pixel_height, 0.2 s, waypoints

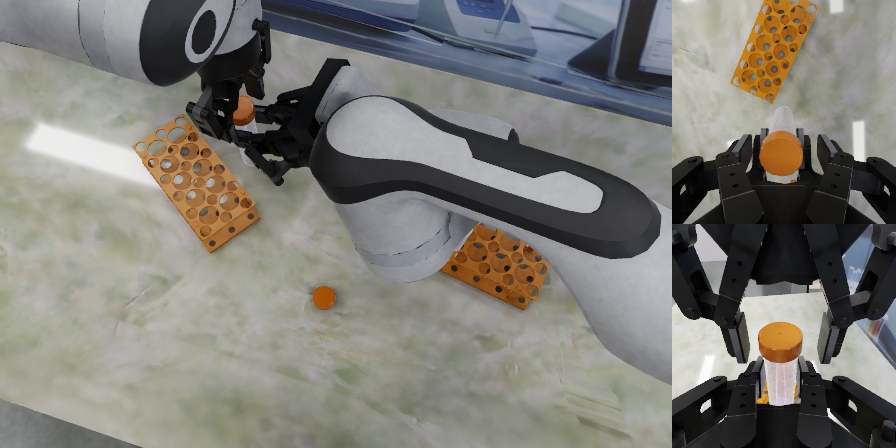R -104 623 379, -81 43 39, 43 0 90, 27. L -112 597 386, 1 100 -1, 43 0 90, 58. Camera 872, 0 93 37, 100 0 0

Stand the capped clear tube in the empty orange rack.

R253130243499500500474 L208106314501500500501
